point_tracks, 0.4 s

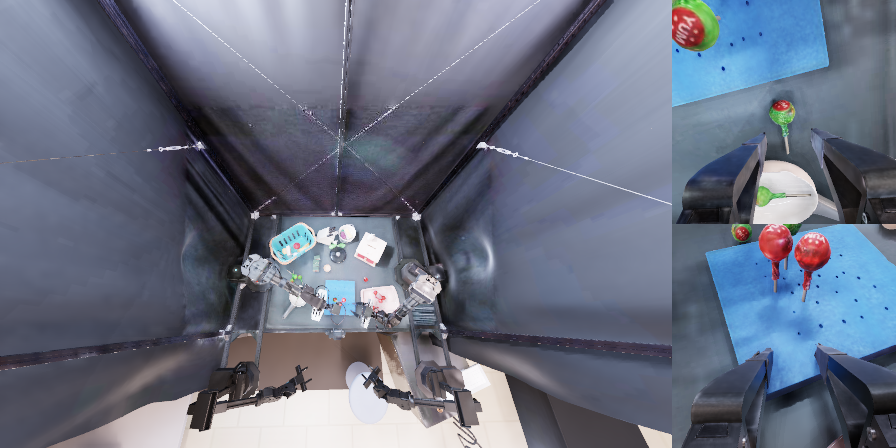R 100 488 1120, -84 -12 53, 37 -84 39, 31. L -97 457 1083, -3 44 90, -24 87 -43, 34. Camera 1246, 3 -44 -90
0: (372.4, 315.2, 1.056)
1: (351.6, 312.1, 1.110)
2: (354.6, 303.2, 1.130)
10: (317.7, 303.7, 0.975)
11: (317.5, 310.2, 1.071)
12: (320.2, 300.1, 1.094)

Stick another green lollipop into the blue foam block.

0: (372.7, 316.5, 1.054)
1: (351.9, 313.7, 1.108)
2: (354.7, 304.8, 1.128)
10: (318.5, 303.4, 1.002)
11: (317.6, 309.6, 1.098)
12: (319.9, 300.0, 1.121)
